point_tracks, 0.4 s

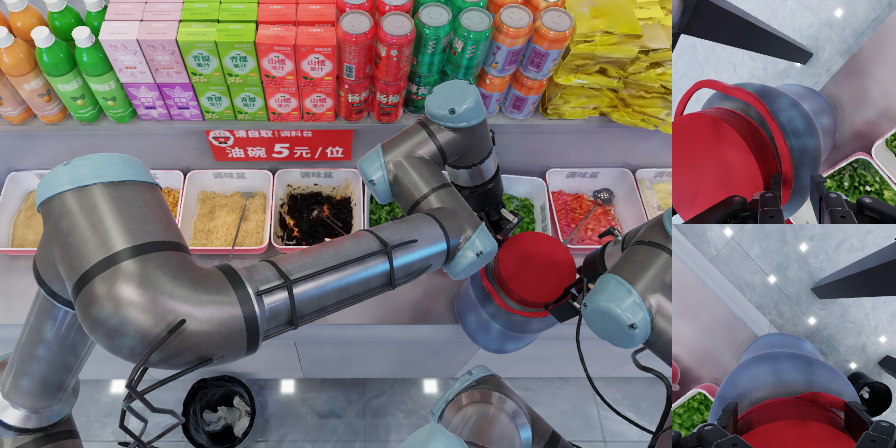R 385 115 908, -12 35 93, -70 63 -33, 88. L 276 18 949, 38 59 71, -61 -42 67, 27. Camera 1117, 0 -46 -89
0: (606.4, 273.1, 0.797)
1: (581.9, 271.1, 0.926)
2: (546.1, 314.0, 0.890)
10: (479.5, 191.2, 0.864)
11: (481.8, 228.8, 0.965)
12: (503.2, 240.2, 0.934)

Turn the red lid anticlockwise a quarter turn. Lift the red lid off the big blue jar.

0: (613.7, 255.9, 0.808)
1: (575.3, 253.7, 0.939)
2: (563.5, 308.6, 0.893)
10: (469.4, 212.5, 0.841)
11: (470.7, 246.6, 0.945)
12: (497.5, 250.9, 0.920)
